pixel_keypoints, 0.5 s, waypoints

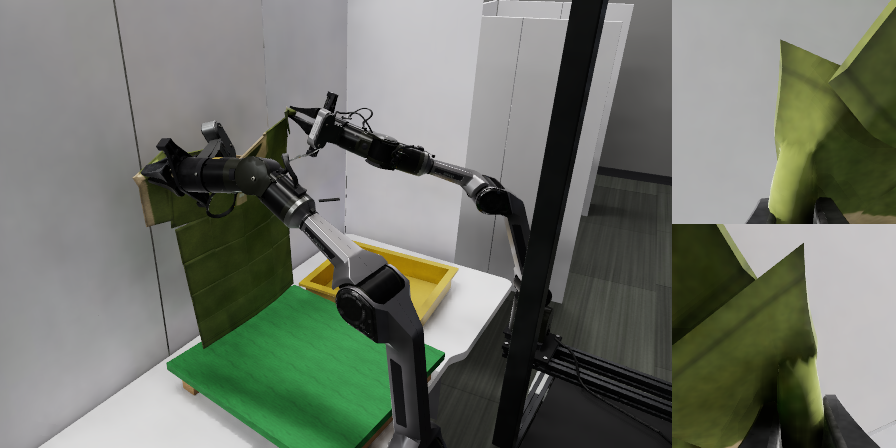R -91 -246 1204, -87 -41 26, 35 -90 -26, 11. L -314 -87 935, -91 -6 42, 29 65 71, 11. Camera 866, 0 -90 -43

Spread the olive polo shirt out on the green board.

R504370510456348509459335512 L371419498320417496315404506
